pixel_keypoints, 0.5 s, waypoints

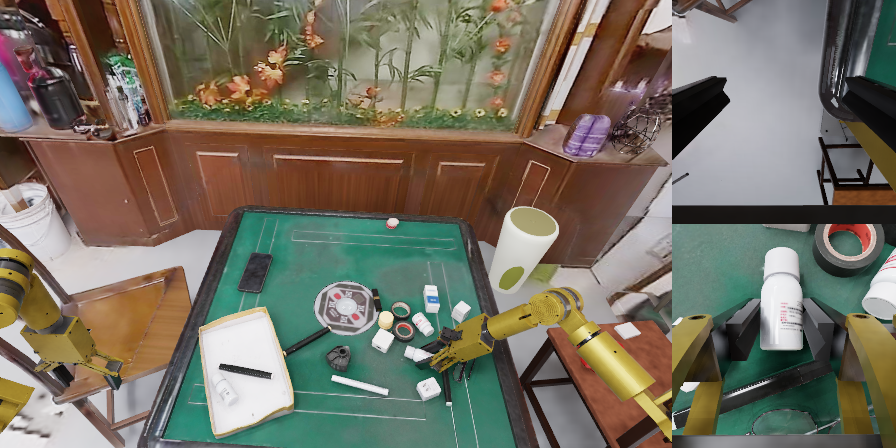R 233 354 1044, -48 50 72, 41 -60 69, 34. L -518 346 842, -5 75 66, 100 6 1, 91. Camera 975, 3 -74 -67

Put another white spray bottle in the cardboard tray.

R581671438550697455552686432 L239696500
